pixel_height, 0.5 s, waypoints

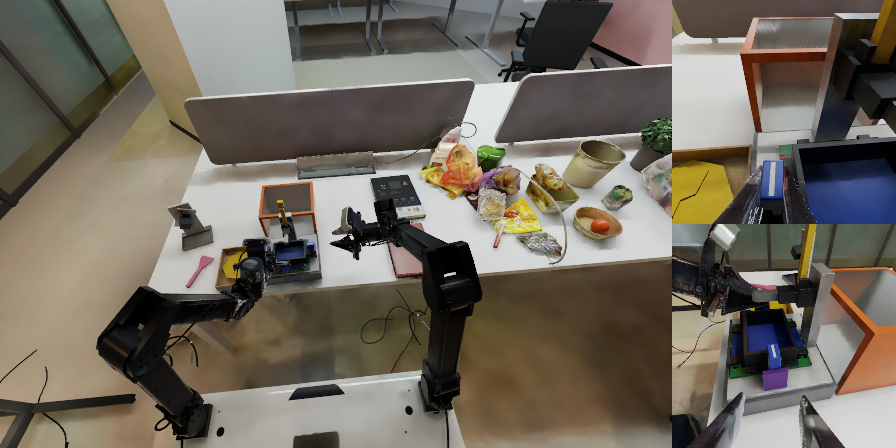R -26 685 514, -94 34 9, 10 0 99, 36. L -250 727 502, -2 32 95, 100 -1 2, 14. Camera 831, -3 77 64, 100 3 0

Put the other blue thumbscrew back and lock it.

R335239145500500500501 L267251104502545502486
